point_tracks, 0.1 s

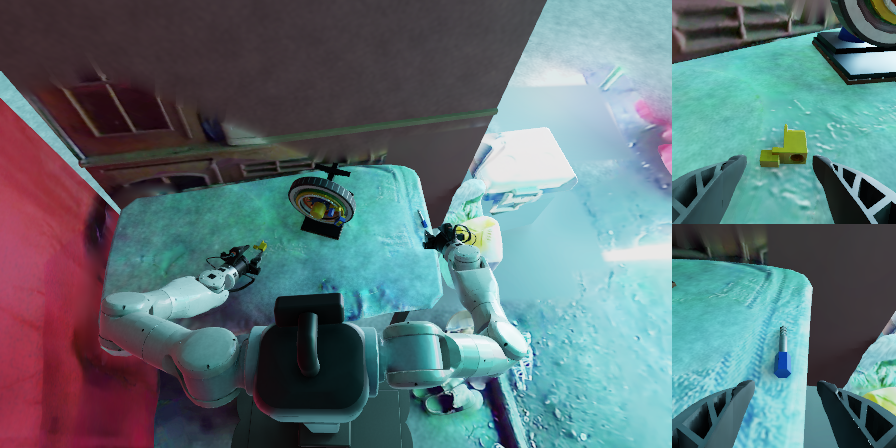R 349 28 1452, -21 -41 89, 97 -22 13, 51. L -294 98 1436, 37 -41 83, 90 38 -21, 52. Camera 1320, 0 -50 -86
0: (447.9, 246.9, 1.345)
1: (423.3, 233.8, 1.447)
2: (441.7, 229.5, 1.456)
10: (234.1, 268.2, 1.336)
11: (262.3, 255.3, 1.429)
12: (245.0, 247.4, 1.444)

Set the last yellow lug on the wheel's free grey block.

0: (447.9, 246.8, 1.345)
1: (423.3, 233.8, 1.447)
2: (441.6, 229.5, 1.456)
10: (235.6, 267.8, 1.341)
11: (263.8, 255.2, 1.433)
12: (246.4, 247.2, 1.449)
